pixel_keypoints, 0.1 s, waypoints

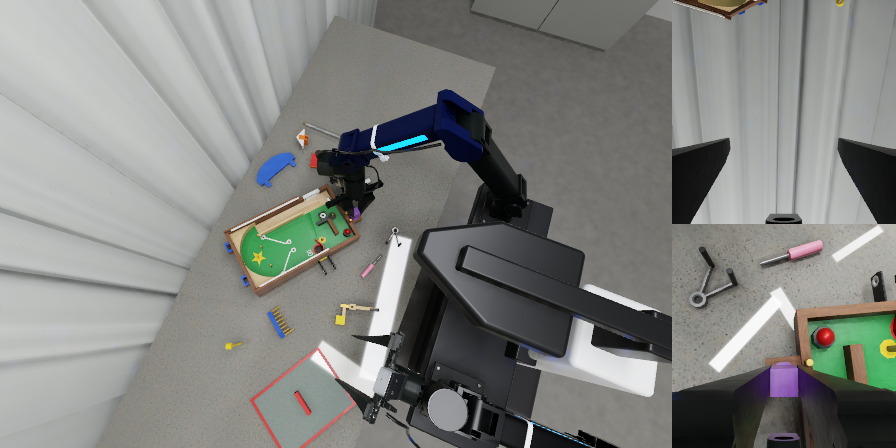R 59 -30 938, 8 65 75, -90 37 -22, 22. L 26 264 635, -92 -35 18, -38 90 -23, 84. Camera 962, 0 -28 -96

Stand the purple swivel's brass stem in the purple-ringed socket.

R518441510522485507517488512 L572741500
